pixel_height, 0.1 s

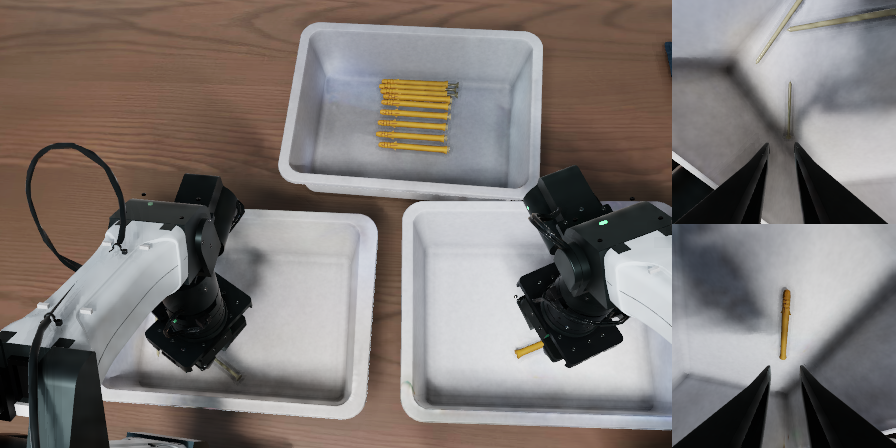R 159 811 190, -12 99 -8, 42 -2 -91, 29. L -223 809 178, -8 97 -22, 59 23 77, 26. Camera 873, -9 92 38, 100 10 0

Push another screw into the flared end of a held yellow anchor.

R546335058500502499501 L212353061500500500499
